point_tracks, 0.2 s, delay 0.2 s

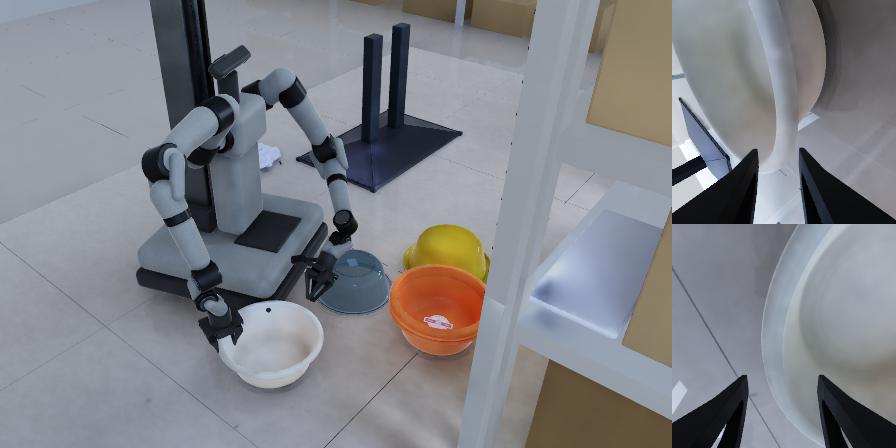R -294 320 1628, 3 81 59, 86 -32 40, 44. L -72 213 1799, -38 90 -19, 41 35 84, 26. Camera 1333, 0 -83 -56
0: (219.0, 312.1, 1.558)
1: (213.9, 349.6, 1.616)
2: (236.5, 339.9, 1.641)
10: (327.3, 259.3, 1.822)
11: (314.9, 298.7, 1.819)
12: (307.9, 294.7, 1.780)

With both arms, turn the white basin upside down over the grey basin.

0: (219.1, 312.1, 1.557)
1: (213.8, 349.6, 1.615)
2: (236.7, 339.8, 1.641)
10: (327.2, 259.7, 1.820)
11: (315.2, 299.1, 1.820)
12: (307.7, 295.4, 1.781)
